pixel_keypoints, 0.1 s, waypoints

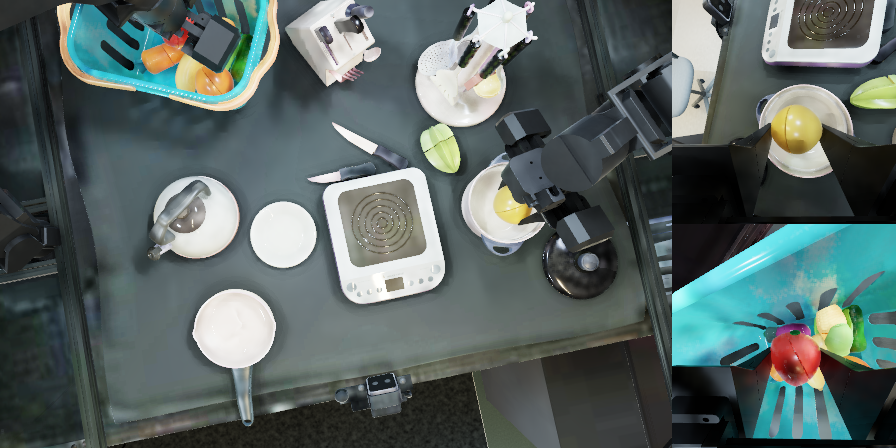R -224 -279 647, -13 -20 97, 84 49 21, 45. L 247 -27 628, -29 43 86, -37 -87 32, 46. Camera 702, 0 -7 -100

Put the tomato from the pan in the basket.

R324178519337203523350215508 L744396501676459490684479513
